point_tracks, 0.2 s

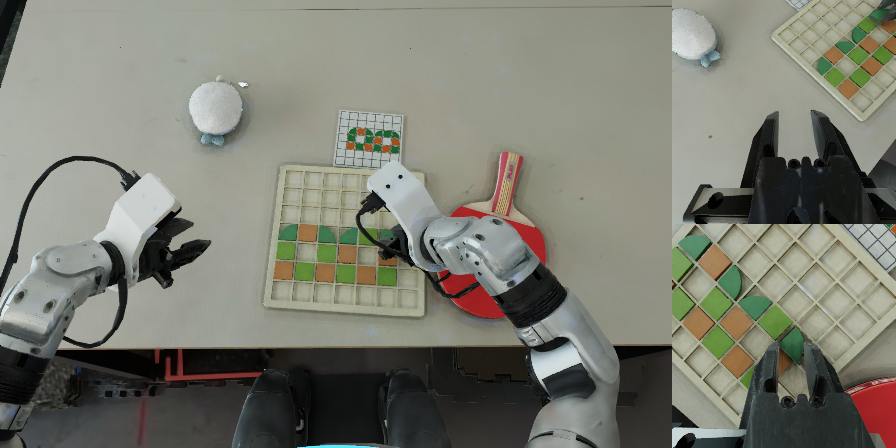R 77 21 698, -37 -2 93, 76 -59 29, 23. L -182 14 633, 52 -23 82, 71 64 -28, 33. Camera 678, 0 -38 -93
0: (437.9, 243.3, 0.587)
1: (379.0, 247.8, 0.692)
2: (401.1, 229.6, 0.704)
10: (110.9, 262.3, 0.535)
11: (207.8, 248.6, 0.626)
12: (181.9, 222.1, 0.641)

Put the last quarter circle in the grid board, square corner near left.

0: (437.9, 243.4, 0.587)
1: (382.1, 245.4, 0.694)
2: (398.0, 232.3, 0.703)
10: (111.0, 262.3, 0.535)
11: (207.9, 248.7, 0.626)
12: (181.9, 222.0, 0.641)
